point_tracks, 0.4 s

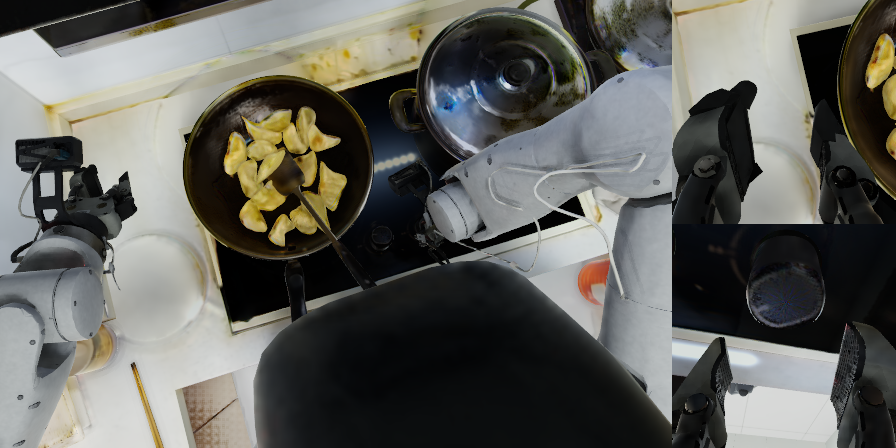R 190 16 949, 0 18 98, 86 -49 9, 61. L -323 -61 725, -7 -61 79, 100 -9 2, 29. Camera 995, 0 -18 -98
0: (451.2, 220.7, 0.831)
1: (418.5, 243.4, 0.945)
2: (454.9, 222.0, 0.953)
10: (84.6, 233.3, 0.630)
11: (129.1, 180.2, 0.725)
12: (95.0, 183.0, 0.725)

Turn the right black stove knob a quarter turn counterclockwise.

0: (444.5, 214.7, 0.849)
1: (413.0, 238.1, 0.963)
2: (449.1, 216.8, 0.971)
10: (84.8, 233.4, 0.630)
11: (129.6, 180.2, 0.725)
12: (94.9, 183.1, 0.724)
